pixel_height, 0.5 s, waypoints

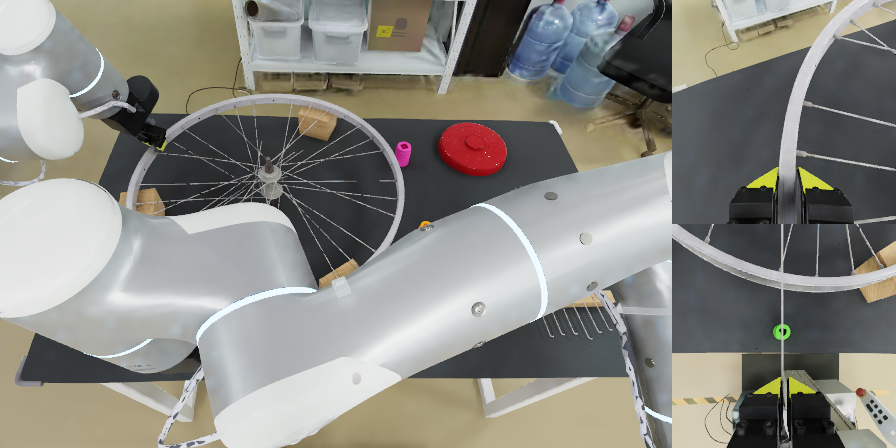R -147 581 143, 10 99 3, 99 -10 5, 4. L -380 639 642, 13 94 32, 93 0 -38, 14. Camera 722, 3 83 56, 100 -4 0

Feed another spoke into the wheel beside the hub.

R216362135498500500496 L158145084500500500486
